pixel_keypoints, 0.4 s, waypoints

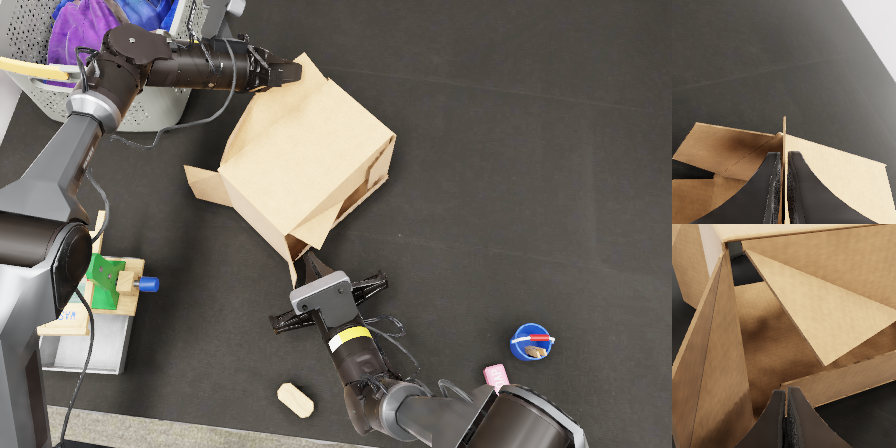R -35 54 827, -37 -68 63, 92 -37 15, 0. L -61 -210 808, 81 -9 58, 57 35 -75, 3. Camera 854, 0 -36 -93

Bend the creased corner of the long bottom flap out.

R525633455481532454498522456 L377261500462275501456272497
